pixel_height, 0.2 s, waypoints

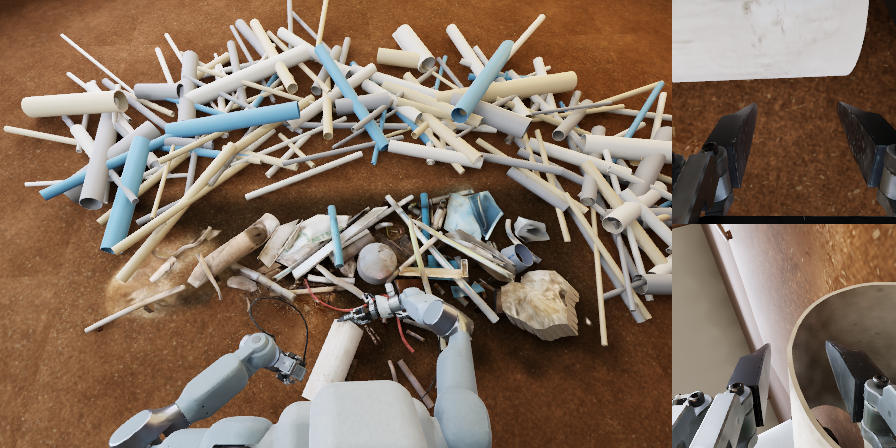R 32 1464 308, -92 32 -23, 35 92 -15, 38. L -122 1404 113, 31 94 -14, -42 1 -91, 52. Camera 1576, 1 89 45, 100 -1 0

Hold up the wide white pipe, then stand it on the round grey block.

R339324112500500501491 L299374173500500500499
